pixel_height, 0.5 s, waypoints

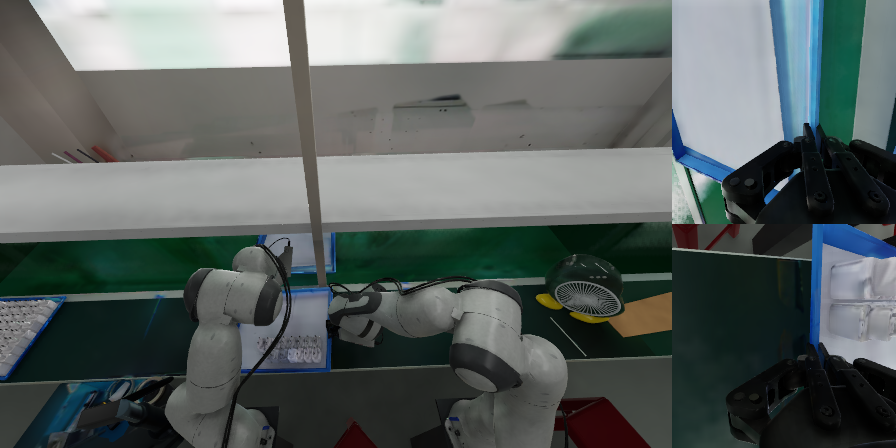R -31 1074 399, -50 86 -12, -86 -50 3, 6. L -302 1080 704, -1 94 35, -2 35 -94, 7. Camera 1142, -1 72 69, 100 1 0

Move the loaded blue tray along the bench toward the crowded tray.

R314339052500502499494 L289273061500500503493
